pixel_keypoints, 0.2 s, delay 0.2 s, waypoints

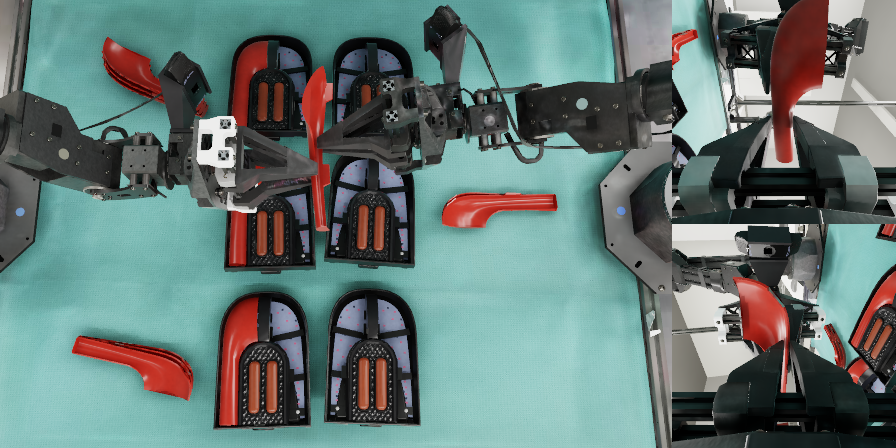R -7 -85 615, -98 11 14, 16 22 96, 4. L -30 -54 600, 100 0 -1, -1 -27 -96, 19. Camera 791, 1 -23 -97

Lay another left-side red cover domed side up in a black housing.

R610355502491372504495382497 L354420496472411511473422481
